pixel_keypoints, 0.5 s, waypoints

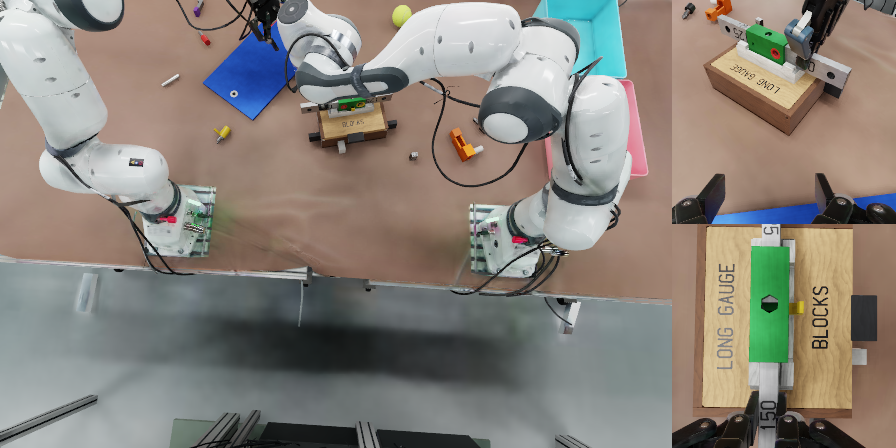R -34 -365 1016, 15 19 97, 18 96 -22, 15. L -153 -557 1018, 49 62 62, -69 71 -17, 73. Camera 1035, 0 -22 -98

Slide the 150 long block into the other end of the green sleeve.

R480287502487311503490334499 L426168500438243499462213501
